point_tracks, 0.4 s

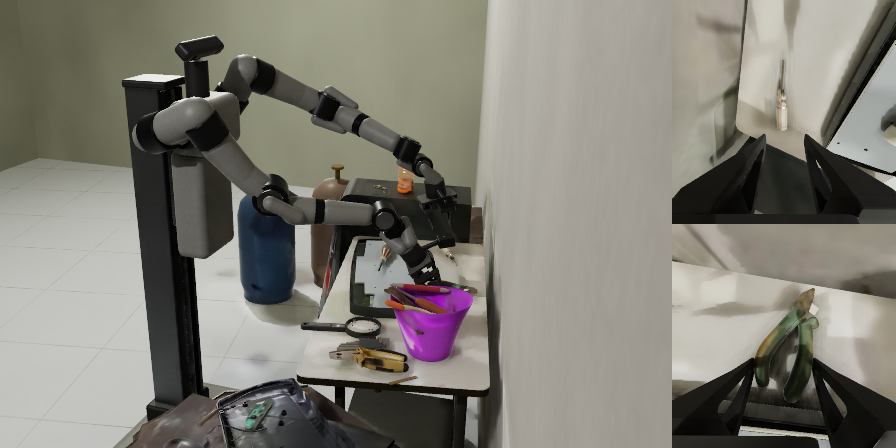R 261 159 1934, 60 74 30, 3 35 -94, 69. L 299 1 2127, 21 91 36, -96 26 -8, 46. Camera 833, 0 -94 -34
0: (410.7, 251.5, 1.898)
1: (434.4, 278.4, 1.976)
2: (439.9, 293.1, 1.893)
10: (434.7, 185.2, 2.084)
11: (430.5, 227.3, 2.124)
12: (452.6, 221.4, 2.130)

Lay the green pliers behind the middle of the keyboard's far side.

0: (411.3, 252.3, 1.899)
1: (435.3, 277.7, 1.983)
2: (441.7, 294.8, 1.885)
10: (434.7, 185.2, 2.084)
11: (430.5, 227.4, 2.124)
12: (452.7, 221.4, 2.130)
